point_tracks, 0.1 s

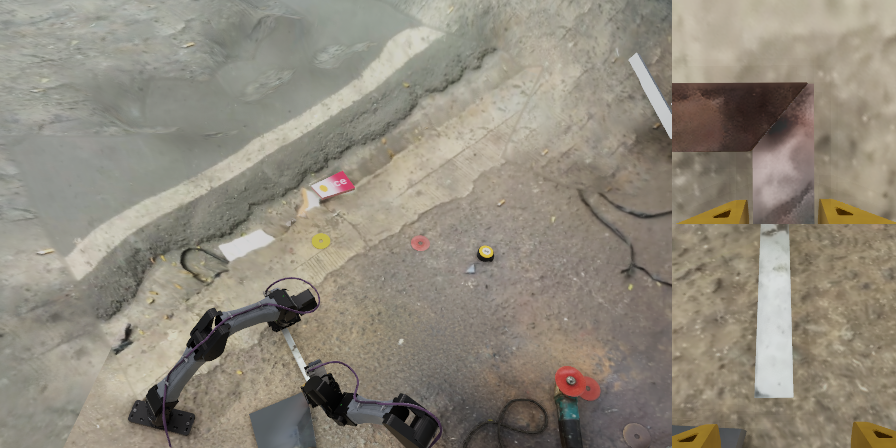R -64 487 2014, -33 -19 93, 89 -38 24, 45. L -187 320 2183, -20 23 95, 89 -36 27, 21. Camera 1995, 0 -59 -81
0: (327.5, 399.0, 1.903)
1: (305.6, 386.7, 2.006)
2: (324.6, 377.5, 2.021)
10: (284.3, 316.6, 2.068)
11: (285.6, 317.4, 2.188)
12: (274.3, 322.2, 2.177)

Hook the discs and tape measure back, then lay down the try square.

0: (327.3, 398.7, 1.904)
1: (305.5, 386.3, 2.007)
2: (324.1, 377.4, 2.023)
10: (284.1, 316.0, 2.066)
11: (282.9, 317.9, 2.183)
12: (277.4, 320.3, 2.178)
